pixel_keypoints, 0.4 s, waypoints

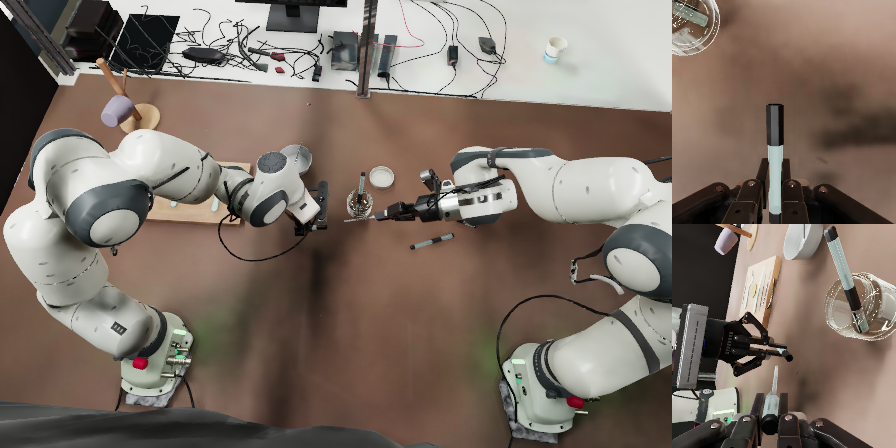R 129 -23 1120, -89 14 42, 45 20 87, 14. L -86 8 1219, 19 43 88, -6 90 -43, 12. Camera 1168, 1 -43 -90

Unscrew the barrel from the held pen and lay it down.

R586478500544487506546489495 L461481514466512517466503513
